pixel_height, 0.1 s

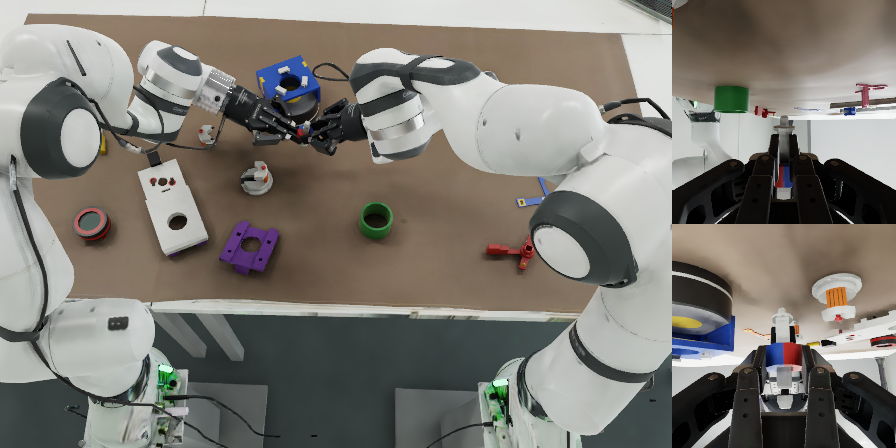R -41 908 664, -76 60 23, -31 -3 -95, 32. L -64 931 672, 88 39 -28, 30 0 95, 11. Camera 1031, 2 90 44, 100 -2 0

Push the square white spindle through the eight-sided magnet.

R309133123500500500468 L299138100499500500489
